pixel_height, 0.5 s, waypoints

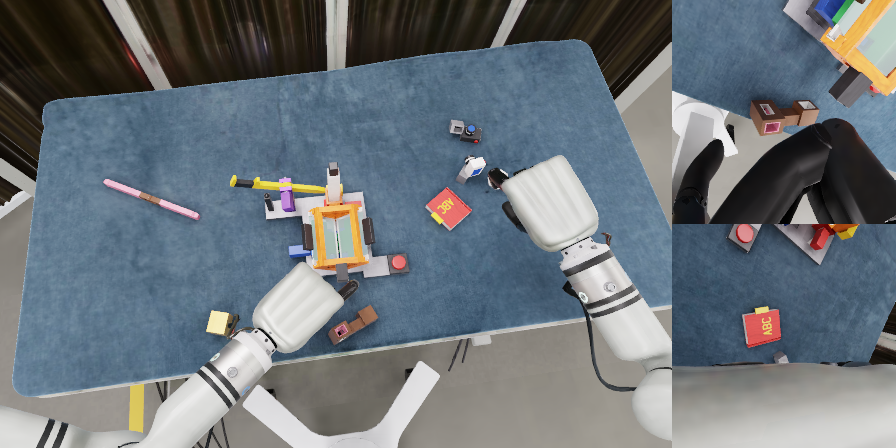R 240 566 261, -34 87 36, -52 -50 70, 25, tips -17 97 108, -35 119 134, -30 86 77, -42 86 60, -61 81 54. L -16 647 108, 37 93 -3, 71 -27 65, 94, tips 17 73 133, 32 154 142, 31 83 84, 45 84 67, 61 81 58. Camera 760, 0 93 36, 100 0 0

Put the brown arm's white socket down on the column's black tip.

R561193177472526529507t500500499i500500500r500500500 L352313058496523559507t500500500i500499500
